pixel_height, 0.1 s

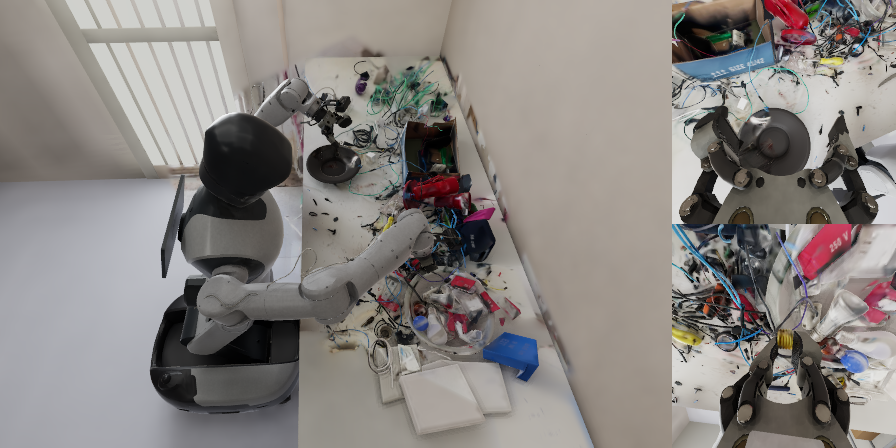R 299 1059 628, 34 94 8, 25 -1 -97, 18. L 34 943 1140, 76 59 -27, -35 2 -94, 121. Camera 1184, 0 80 61, 100 0 0

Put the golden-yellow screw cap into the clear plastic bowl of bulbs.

R431275098501509501482
